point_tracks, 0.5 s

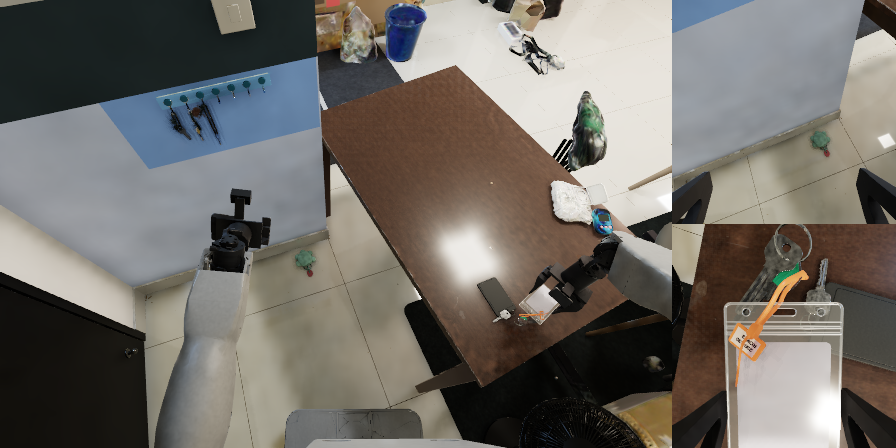R 550 202 877, -33 67 66, -61 -69 40, 67. L -232 -9 847, -9 -36 93, 99 10 14, 89. Base. Camera 941, -1 -50 -86
0: (581.3, 274.4, 0.797)
1: (558.6, 313.4, 0.859)
2: (530.4, 287.9, 0.894)
10: (236.4, 239.3, 0.735)
11: (266.9, 222.5, 0.854)
12: (223.2, 218.1, 0.839)
base: (0.000, 0.000, 0.000)

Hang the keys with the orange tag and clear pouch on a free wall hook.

0: (583.4, 274.3, 0.796)
1: (560.2, 312.6, 0.859)
2: (533.5, 288.9, 0.892)
